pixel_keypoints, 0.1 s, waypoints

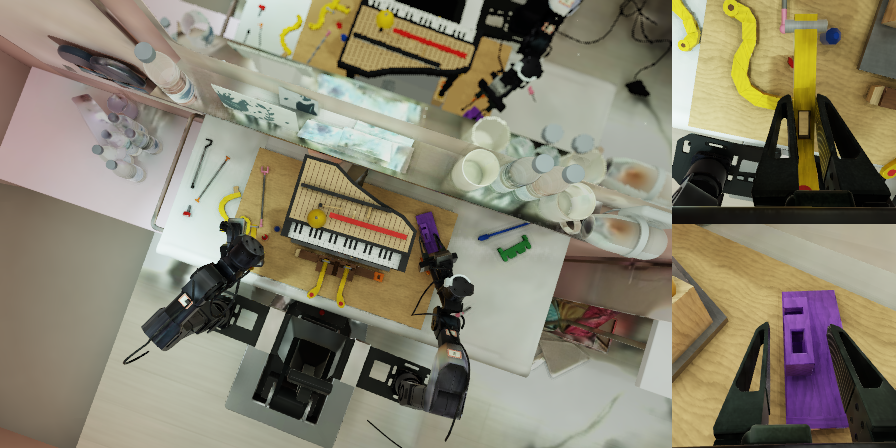R 261 43 1176, -25 -88 40, 96 -27 0, 35. L -223 56 1098, 13 -32 94, 99 3 -13, 13. Camera 1296, 0 -6 -100

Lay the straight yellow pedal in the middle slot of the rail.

R607582500582528500603519500 L411576502428546503420545500
